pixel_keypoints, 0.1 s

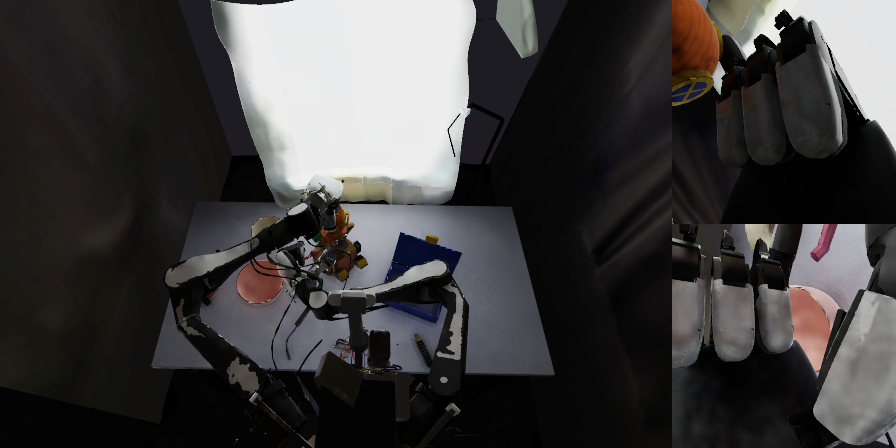R -76 94 1176, 34 -6 94, 87 41 -28, 47, tips 32 110 76, 35 38 82, 22 77 10, 38 76 -3, 52 74 -17. L -12 -26 1133, 50 51 70, 16 -85 51, 69, tips 30 -115 77, 31 -21 80, 21 -71 12, 36 -70 -1, 51 -70 -13. Camera 1200, -2 -53 -85

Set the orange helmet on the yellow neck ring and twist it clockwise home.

R458555501468540499483552502t500501500i500499500 L474455505496480495494499515t500500500
